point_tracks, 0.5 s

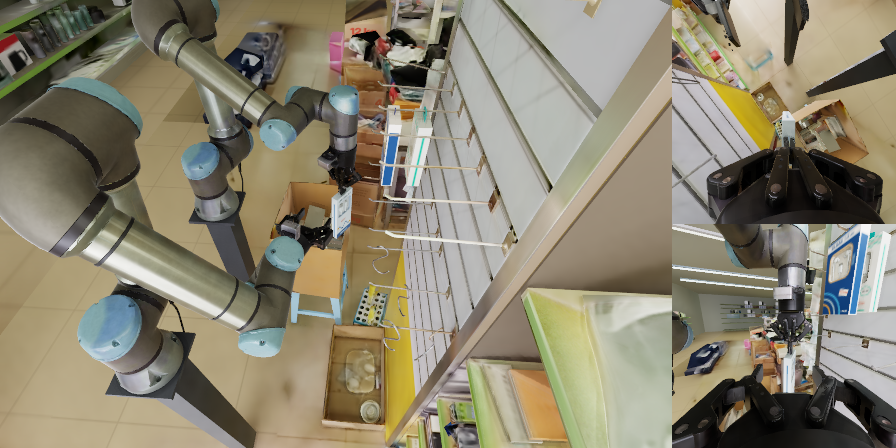R -55 -22 952, 39 -59 71, 92 30 -26, 80. L 20 -110 1055, 0 66 75, -77 -48 42, 3. Camera 2009, 0 -66 -75
0: (296.5, 242.9, 0.868)
1: (301.0, 211.3, 0.965)
2: (332.6, 221.7, 0.939)
10: (343.0, 158.3, 0.965)
11: (339.5, 187.5, 1.060)
12: (345.1, 190.6, 1.050)

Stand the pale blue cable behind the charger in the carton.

0: (296.5, 242.9, 0.868)
1: (300.9, 211.3, 0.965)
2: (332.6, 221.7, 0.939)
10: (330.8, 167.0, 1.151)
11: (329.5, 191.0, 1.247)
12: (332.6, 194.0, 1.236)
